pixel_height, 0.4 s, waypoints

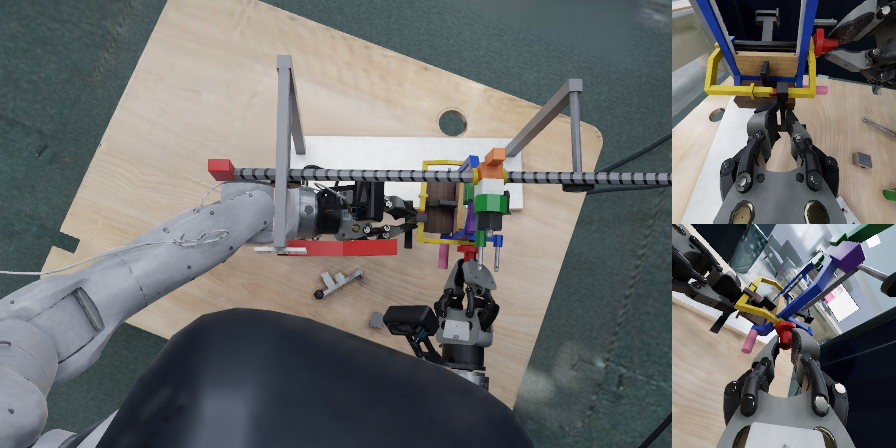R 187 928 90, 10 5 99, 70 -71 -3, 16. L 112 981 161, 98 22 -2, -3 2 -100, 6. Camera 1092, 0 99 16, 100 0 0

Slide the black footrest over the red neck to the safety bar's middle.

R467265163500500500484 L411219111500502500494
